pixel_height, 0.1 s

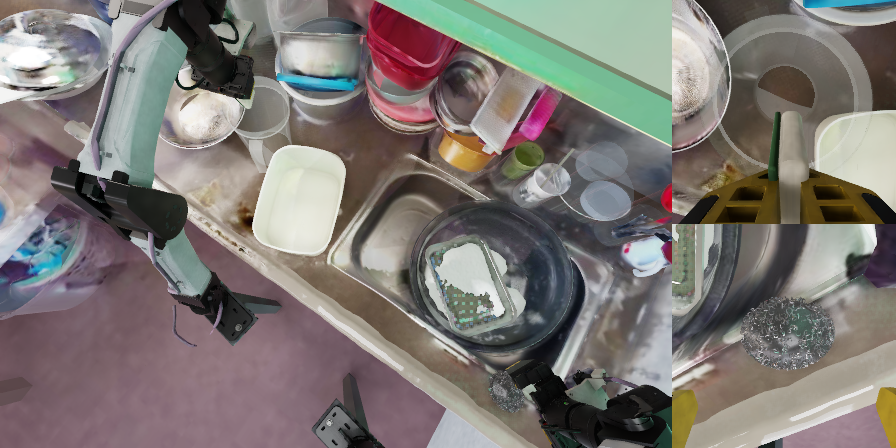R 371 673 -163, 0 100 0, 45 0 -89, 94. L -190 506 414, 8 96 28, 96 0 -27, 7. Camera 776, -1 96 27, 100 1 0

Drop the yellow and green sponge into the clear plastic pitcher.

R522398074500500500501 L245095246501500500493
